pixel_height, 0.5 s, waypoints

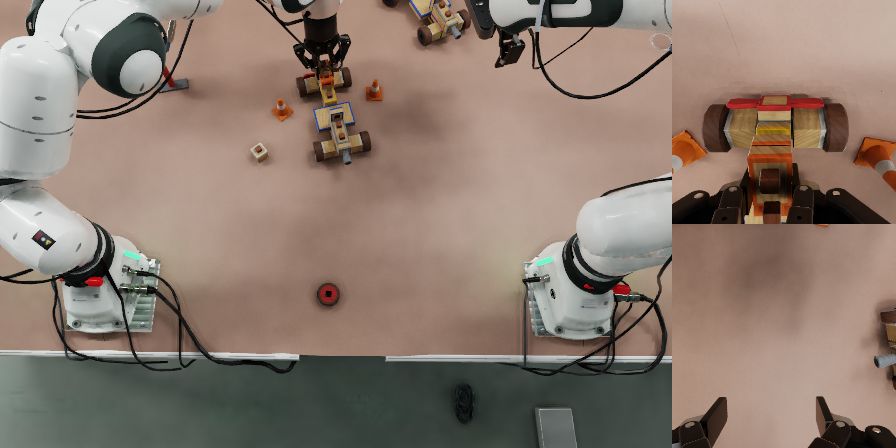R 357 938 726, 0 100 0, -23 0 97, 77. L -30 1039 740, 5 96 -26, 97 2 25, 32. Camera 1123, 0 95 31, 100 0 0

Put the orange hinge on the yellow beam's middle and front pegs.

R494051185500500501501 L325075074500500499468
